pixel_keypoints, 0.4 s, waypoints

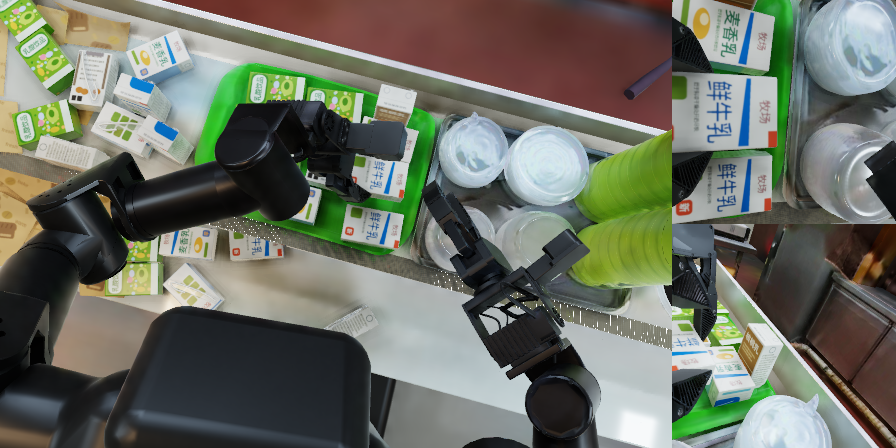R 159 -45 860, -35 -76 55, 58 28 77, 51. L 52 -84 956, 41 20 89, -18 97 -14, 61. Camera 1144, 0 -13 -99

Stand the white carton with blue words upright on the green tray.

R591532561552420508559443534 L471339440500410448508349446
